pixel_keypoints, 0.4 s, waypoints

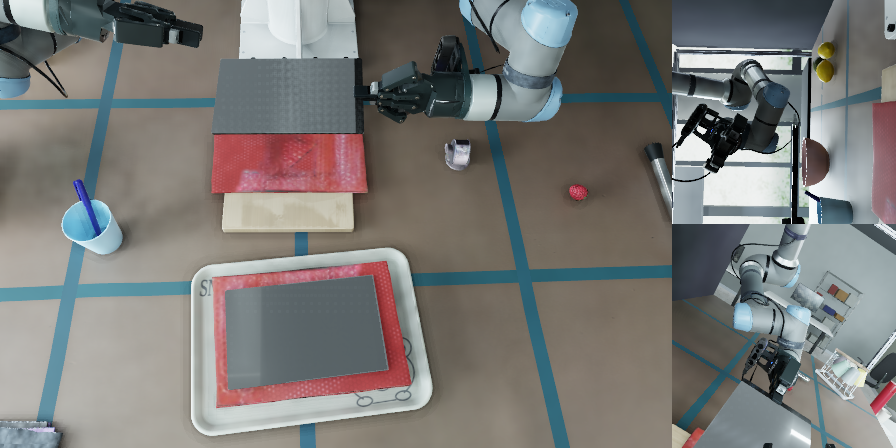R -202 -268 671, 96 14 25, 13 57 -81, 40. L 41 -216 780, -100 -1 -5, -5 41 91, 5. Camera 799, 5 -41 -91

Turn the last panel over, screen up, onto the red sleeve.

R268187503362192470356246534 L586309511516326533515315540
